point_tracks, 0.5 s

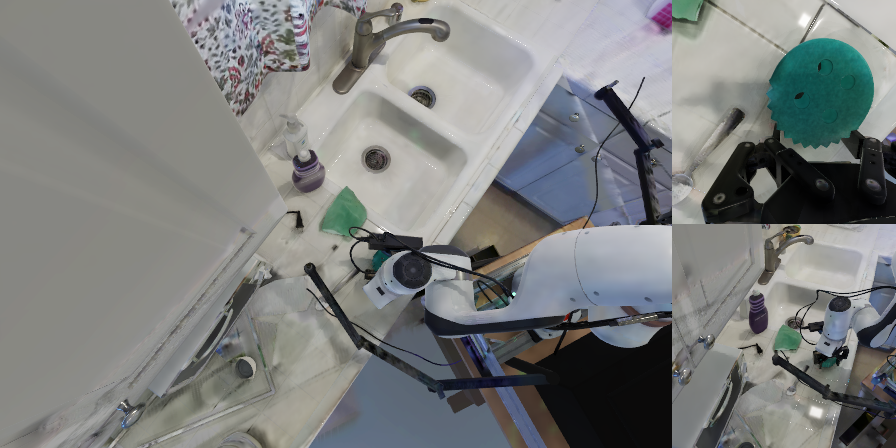R 148 157 950, 1 20 98, 99 10 -3, 72. Camera 977, 1 -19 -98
0: (393.9, 276.5, 0.832)
1: (371.1, 276.7, 0.951)
2: (402.9, 279.9, 0.948)

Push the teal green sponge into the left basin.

0: (411.7, 229.9, 0.851)
1: (386.8, 235.6, 0.969)
2: (417.9, 239.1, 0.967)
